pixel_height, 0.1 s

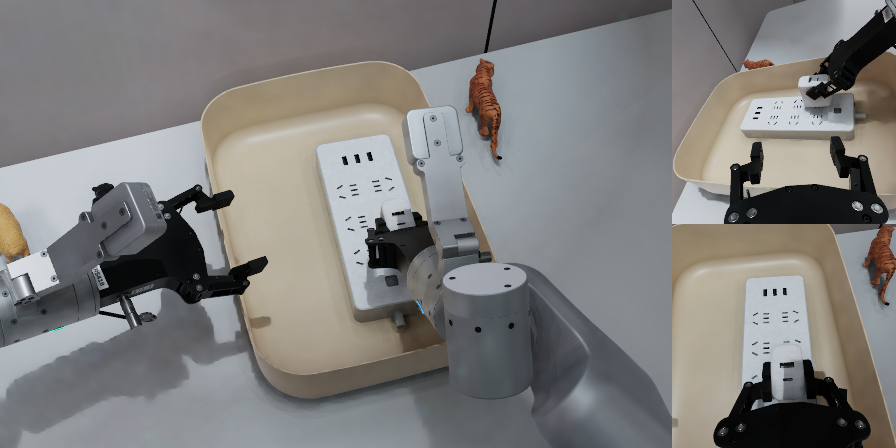R 63 724 475, -18 63 76, 98 2 21, 28. L -92 668 431, 81 28 51, 46 25 -85, 62. Camera 808, 0 83 55, 100 0 0

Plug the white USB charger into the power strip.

R401230081500500500472 L233235140500500500501
